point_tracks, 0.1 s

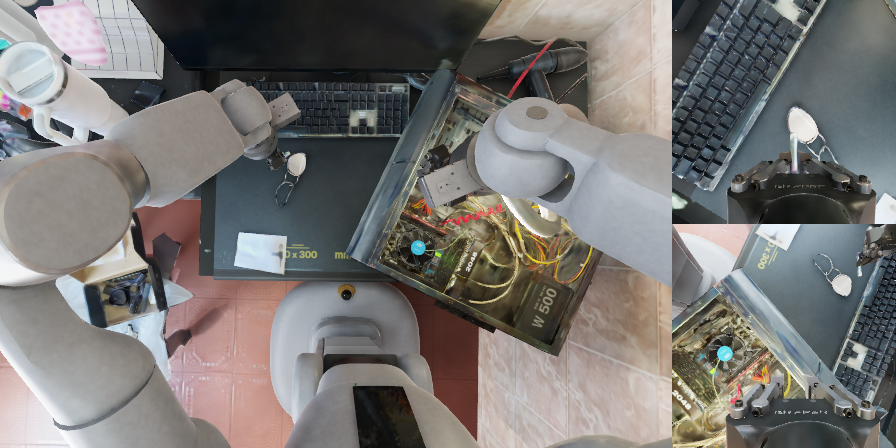R 151 -73 697, -15 0 99, -39 -92 -7, 23. L -128 -151 894, 7 3 100, 51 86 -6, 8. Camera 971, 2 -5 -100
0: (451.8, 174.5, 0.578)
1: (426.3, 193.8, 0.698)
2: (417.1, 171.3, 0.696)
10: (266.3, 145.3, 0.775)
11: (282.6, 162.7, 0.893)
12: (276.3, 152.1, 0.895)

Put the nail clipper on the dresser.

0: (451.8, 174.4, 0.578)
1: (426.3, 193.9, 0.698)
2: (417.0, 171.0, 0.695)
10: (248.6, 138.4, 0.765)
11: (265.3, 155.2, 0.884)
12: (260.5, 147.8, 0.885)
